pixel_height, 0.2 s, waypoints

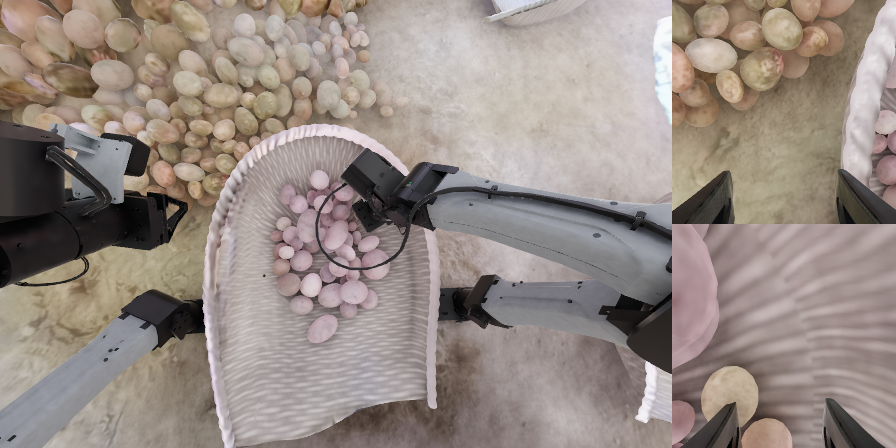R 98 528 177, -6 96 27, 84 -10 53, 42. L -259 346 119, 6 85 52, 99 1 -12, 50. Camera 573, 2 97 25, 100 -3 0

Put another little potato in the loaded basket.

R373210065500500500505 L163206228499500500500
